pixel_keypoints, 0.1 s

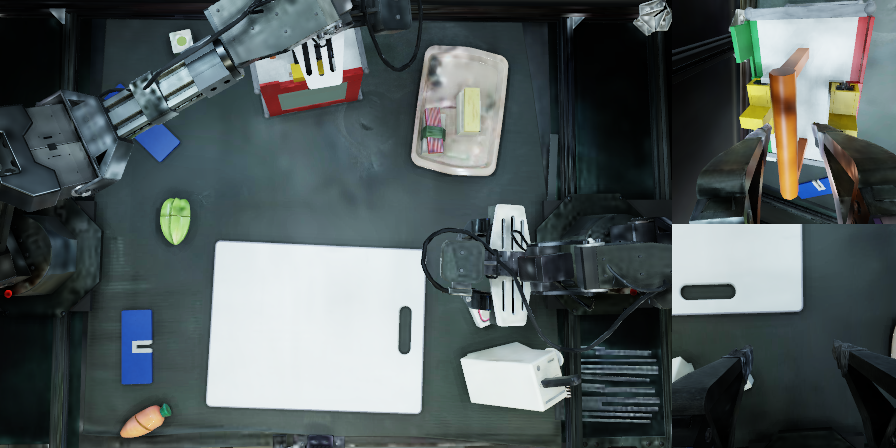R 183 57 713, -40 6 91, 3 -100 8, 62. L -43 -264 686, -8 -24 97, 17 95 25, 30. Camera 856, 2 -7 -100

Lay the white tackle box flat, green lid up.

R688561500 L470192500472244501464182499
